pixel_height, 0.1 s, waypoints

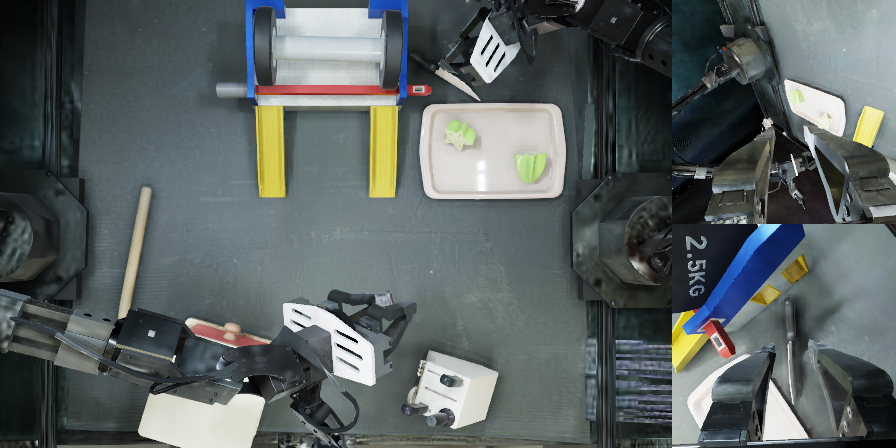R 179 795 272, -53 84 5, 53 29 80, 28. L 80 625 -74, 78 59 20, -62 77 17, 27. Camera 854, 1 100 3, 100 -1 0

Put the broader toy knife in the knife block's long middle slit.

R451056058500500501501 L395287226516506502501
